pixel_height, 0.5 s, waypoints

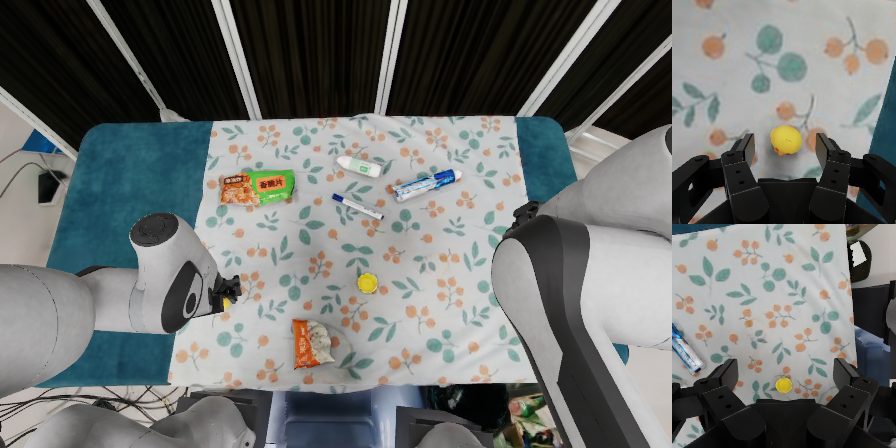R 275 557 151, -1 100 1, -15 1 -99, 85. L -269 828 141, 1 99 -16, -98 -2 -21, 56. Camera 881, 0 93 37, 100 0 0

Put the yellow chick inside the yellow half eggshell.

L220302034498499501496
